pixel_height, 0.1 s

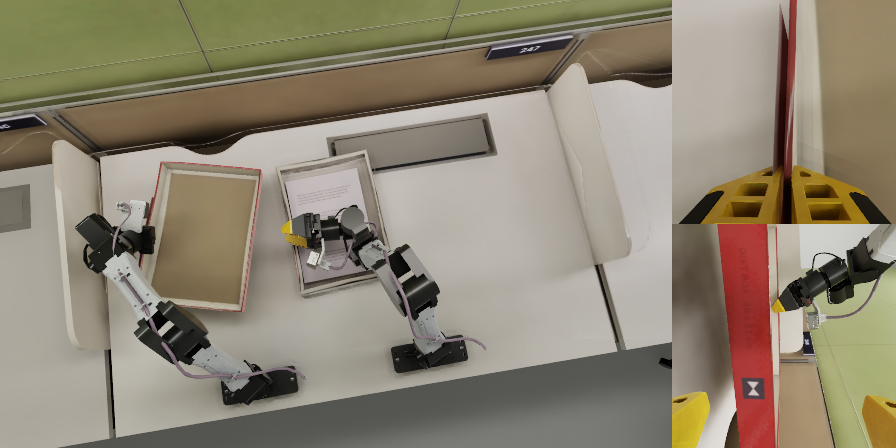R -125 1283 265, -100 1 -10, -1 -100 3, 85. L -501 1314 283, 9 86 50, 99 -4 -10, 2. Camera 1431, 0 98 22, 100 0 0

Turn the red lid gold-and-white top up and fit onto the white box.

R288235148501500500501 L151225147508505502498
